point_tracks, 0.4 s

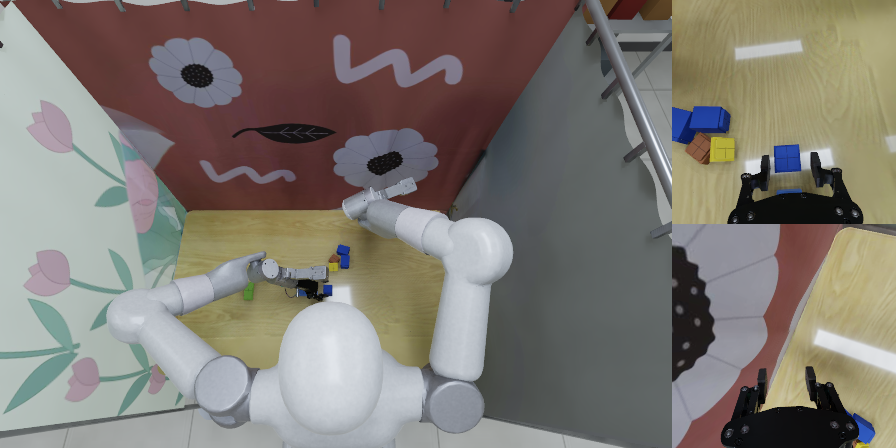R 129 -77 1189, 26 -10 96, 42 91 -2, 41. L -42 218 1242, 69 30 66, 0 91 -42, 44. Camera 1288, -1 -41 -91
0: (369.5, 202.1, 1.073)
1: (371.7, 191.9, 1.189)
2: (379.7, 208.9, 1.188)
10: (296.8, 281.0, 1.163)
11: (323.5, 297.4, 1.228)
12: (323.8, 278.8, 1.255)

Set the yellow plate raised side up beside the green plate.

0: (369.5, 202.1, 1.073)
1: (371.6, 191.7, 1.189)
2: (379.8, 209.2, 1.188)
10: (294.0, 277.1, 1.132)
11: (321.5, 294.0, 1.198)
12: (321.9, 275.0, 1.224)
